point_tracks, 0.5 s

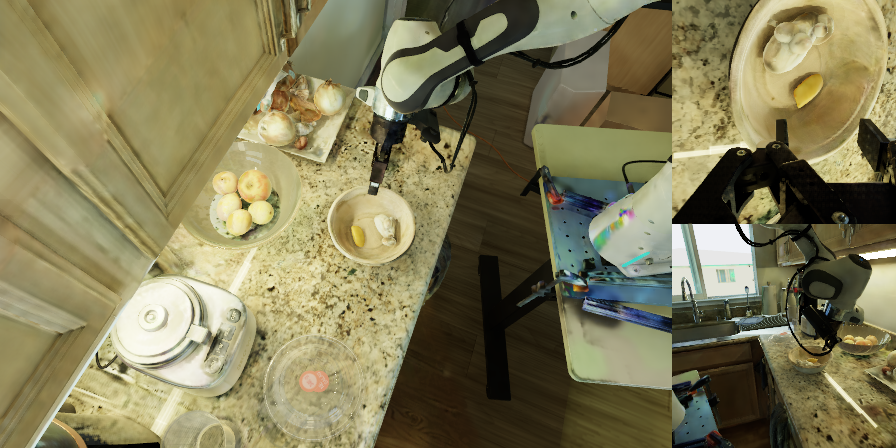R 85 -89 964, -16 80 57, -16 55 -82, 56. Camera 961, 0 -46 -89
0: (386.1, 135.0, 0.896)
1: (375.4, 176.6, 0.996)
2: (372.6, 192.8, 0.933)

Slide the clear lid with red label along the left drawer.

0: (378.6, 166.3, 0.859)
1: (365.0, 200.0, 0.968)
2: (363.8, 223.3, 0.908)
